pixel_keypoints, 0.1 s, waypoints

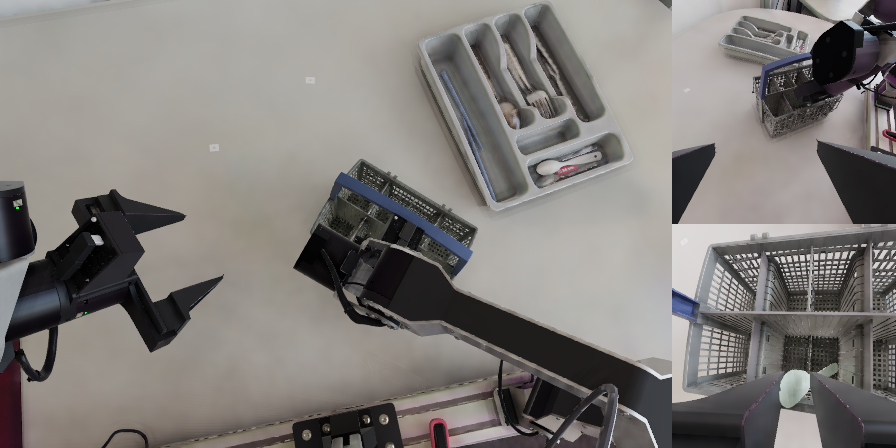R 57 52 643, 4 -10 99, 87 50 1, 21. L -157 29 476, 59 -21 78, 57 79 -22, 87. Camera 761, 0 -26 -97

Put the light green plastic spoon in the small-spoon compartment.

R543577499532547500544557499 L247592501383597502335482500
